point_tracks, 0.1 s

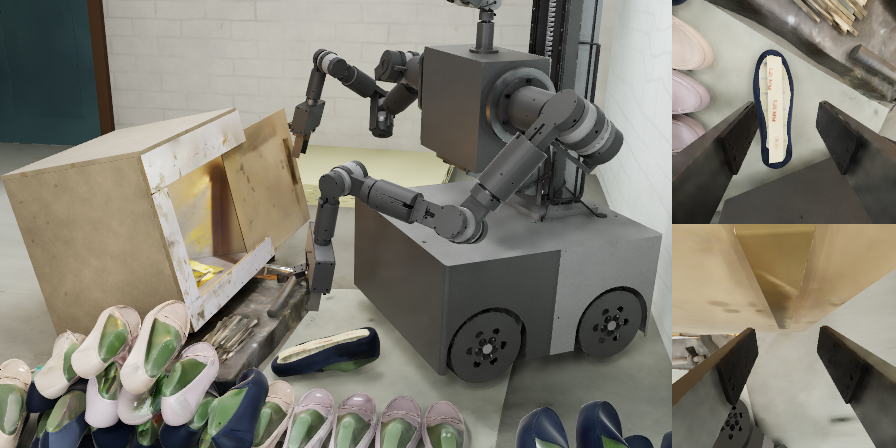R -115 -228 2445, -25 88 40, 30 -32 90, 50. L -54 170 1791, -15 83 53, -11 -55 83, 49. Camera 909, 0 -94 -34
0: (308.3, 115.3, 2.398)
1: (295.5, 153.9, 2.414)
2: (303.2, 148.7, 2.477)
10: (319.7, 255.7, 1.727)
11: (311.1, 288.8, 1.820)
12: (313.7, 307.8, 1.762)

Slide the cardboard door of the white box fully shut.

0: (308.3, 115.2, 2.399)
1: (295.5, 153.9, 2.415)
2: (303.2, 148.7, 2.477)
10: (320.0, 256.6, 1.727)
11: (311.6, 289.3, 1.821)
12: (314.4, 308.7, 1.763)
